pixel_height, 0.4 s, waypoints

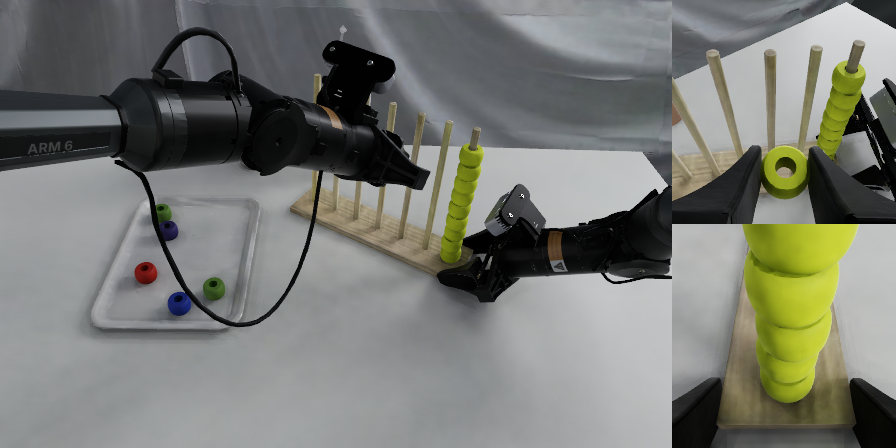R 182 501 485, -69 58 43, 54 2 84, 71. L 64 313 467, 56 54 62, 75 -1 -67, 27. Camera 513, 1 67 74, 100 -2 0

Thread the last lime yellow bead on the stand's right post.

R459260012500501500492 L468116247499511502485
